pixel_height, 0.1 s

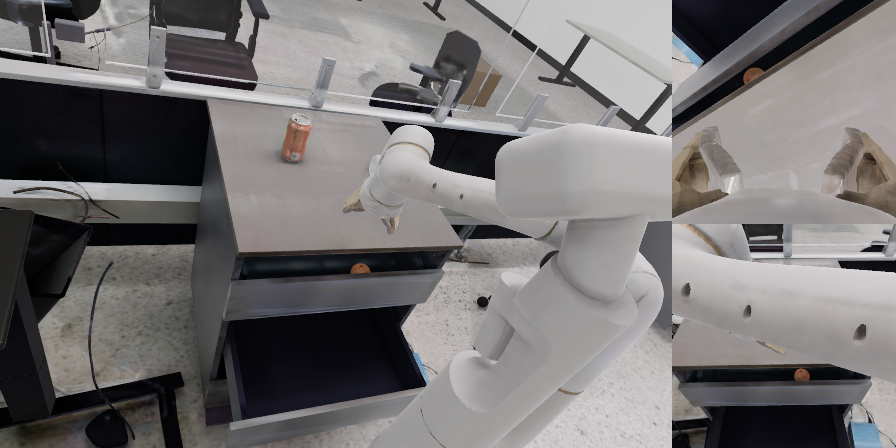R 261 611 761, 7 90 43, -96 -6 27, 98. Camera 700, 19 64 75, 96 -29 0

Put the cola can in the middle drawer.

R364213090501498499501
